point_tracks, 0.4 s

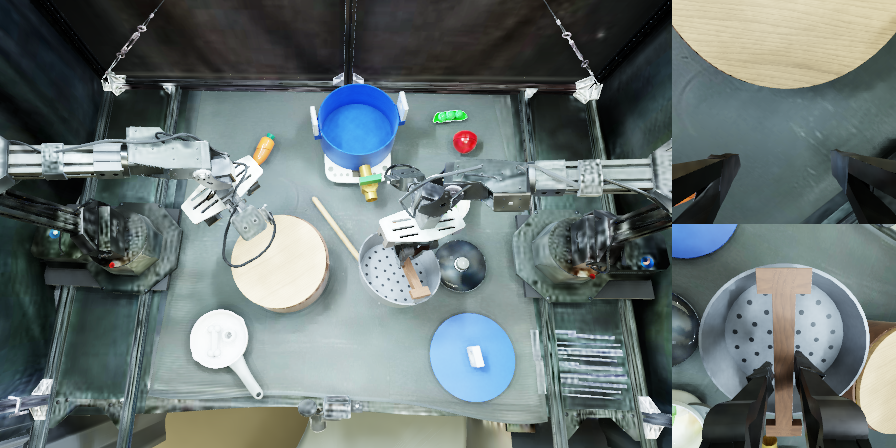R 127 65 781, -21 55 81, -93 14 -34, 16. L -204 -41 839, 0 28 96, -76 62 -18, 62. Camera 924, 0 -29 -96
0: (430.0, 223.6, 0.685)
1: (412.8, 257.5, 0.788)
2: (396.1, 260.9, 0.775)
10: (217.1, 180.7, 0.724)
11: (216.9, 216.4, 0.831)
12: (250.0, 191.0, 0.846)

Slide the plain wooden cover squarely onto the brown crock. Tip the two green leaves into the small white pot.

0: (399.3, 255.1, 0.664)
1: (388.6, 285.0, 0.767)
2: (378.5, 287.6, 0.762)
10: (217.1, 180.7, 0.724)
11: (216.8, 216.6, 0.831)
12: (250.2, 191.0, 0.846)
